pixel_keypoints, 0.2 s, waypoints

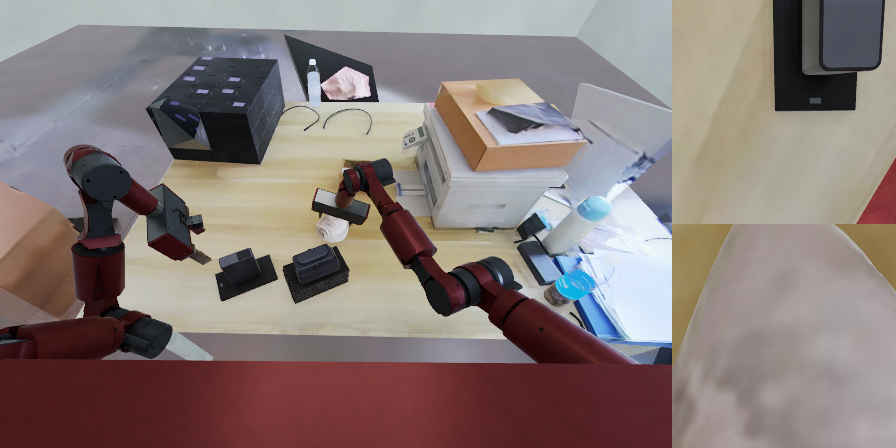R -2 -19 900, -13 28 95, 95 30 4, 92. L -338 50 682, 24 52 82, 42 70 -57, 92. Base. Head 0 52. Camera 731, 0 -63 -78

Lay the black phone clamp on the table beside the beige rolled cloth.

R506469486485481488514495487 L330491500369558496363505503 B500500500 E500500
